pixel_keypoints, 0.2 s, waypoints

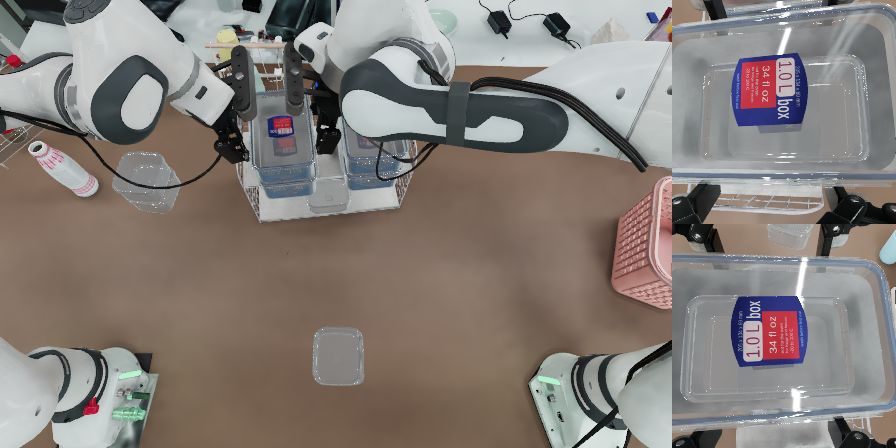R -44 -187 742, -33 31 89, -11 -95 29, 88. L -175 -174 736, 31 24 92, 12 95 -29, 88. Camera 909, 0 -40 -91

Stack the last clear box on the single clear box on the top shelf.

R500312501482399501477334498 L377329500416408501413342498
